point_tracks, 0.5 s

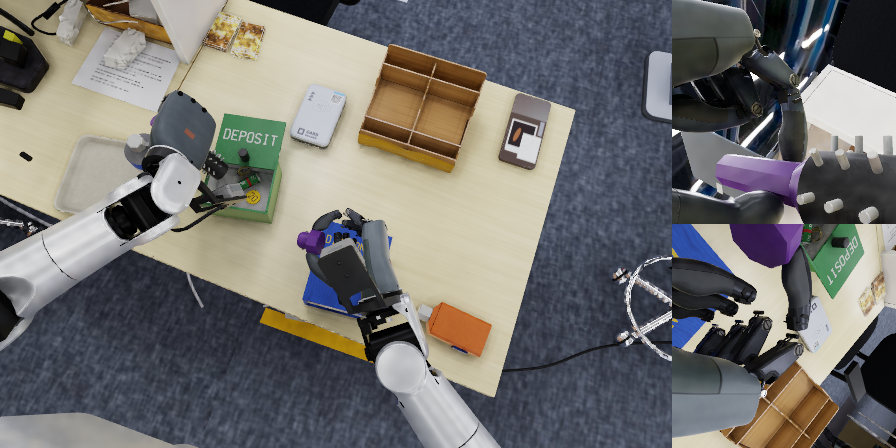R -29 25 659, -92 -15 35, 22 -96 15, 32, tips 21 90 50, 6 147 132, -22 86 78, -43 102 81, -63 119 75. L -254 -138 772, -60 -26 75, -54 83 -14, 19, tips 21 -60 63, 14 -129 133, -18 -102 59, -38 -117 64, -56 -130 67. Camera 851, 0 -30 -96
0: (397.9, 257.4, 0.616)
1: (310.8, 259.9, 0.655)
2: (319.2, 224.3, 0.662)
3: (0.021, 0.090, 0.050)
4: (0.006, 0.147, 0.132)
5: (-0.022, 0.086, 0.078)
6: (-0.043, 0.102, 0.081)
7: (-0.063, 0.119, 0.075)
10: (210.5, 150.9, 0.681)
11: (174.3, 150.0, 0.769)
12: (188.4, 130.8, 0.774)
13: (0.021, -0.060, 0.063)
14: (0.014, -0.129, 0.133)
15: (-0.018, -0.102, 0.059)
16: (-0.038, -0.117, 0.064)
17: (-0.056, -0.130, 0.067)

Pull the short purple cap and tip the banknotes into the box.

0: (398.0, 257.3, 0.616)
1: (313.4, 248.9, 0.657)
2: (316.7, 235.1, 0.660)
3: (0.021, 0.089, 0.051)
10: (156.3, 147.1, 0.647)
11: (162.7, 170.3, 0.761)
12: (164.7, 158.3, 0.763)
14: (0.014, -0.130, 0.134)
